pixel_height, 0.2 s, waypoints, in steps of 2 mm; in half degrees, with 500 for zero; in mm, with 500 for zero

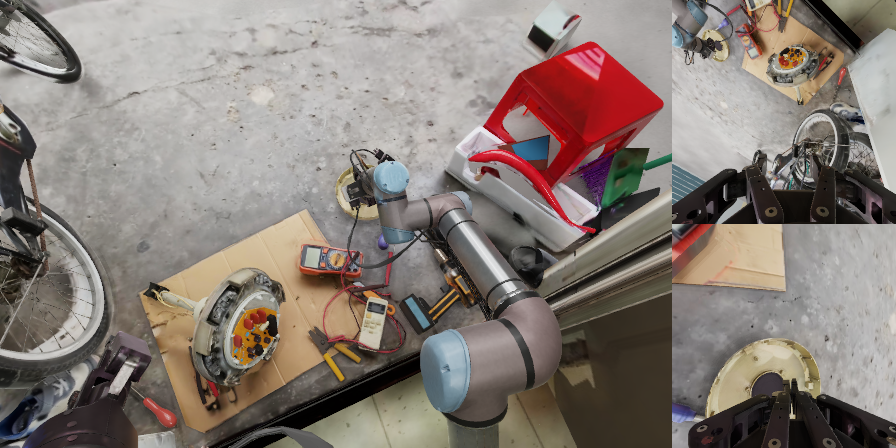R 69 1036 610, -20 88 44, -37 -48 80, 4. L -236 419 31, -42 74 53, -53 27 -80, 57. Camera 1138, 0 91 42, 100 0 0

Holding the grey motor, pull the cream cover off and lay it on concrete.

R355189039500500500501 L100373359500500500501
